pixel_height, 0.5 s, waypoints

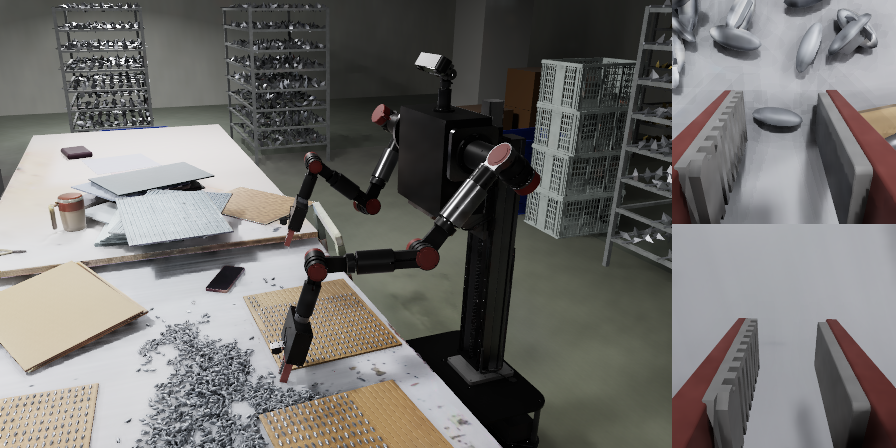R -173 784 1970, -35 94 -1, -4 0 100, 21. L -133 874 1283, -30 95 -6, -17 0 98, 26. Camera 888, 0 34 94, 100 0 0

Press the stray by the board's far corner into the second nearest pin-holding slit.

R288242103500499500501 L283373017501516500499
